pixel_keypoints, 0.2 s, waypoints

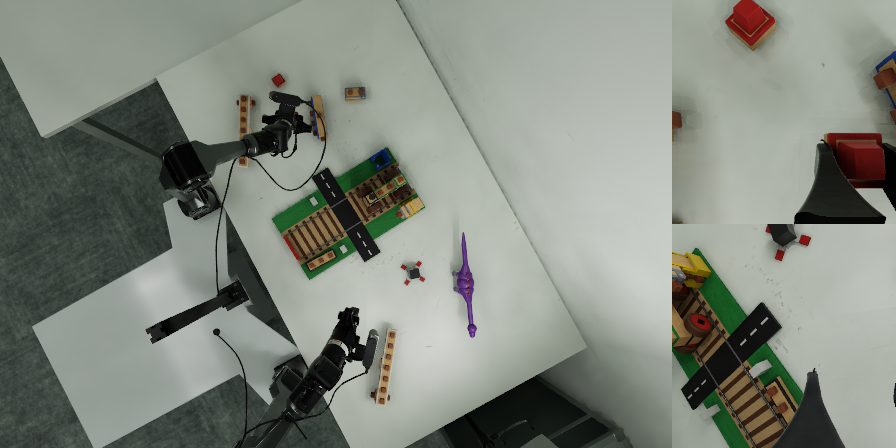R 46 252 1127, 32 -34 88, -12 91 39, 47. L -134 -323 1290, 8 -46 88, 98 21 2, 31. Camera 1331, 0 -4 -100

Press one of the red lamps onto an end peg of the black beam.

R503682500519624499515659501 L457373487467356487461354487
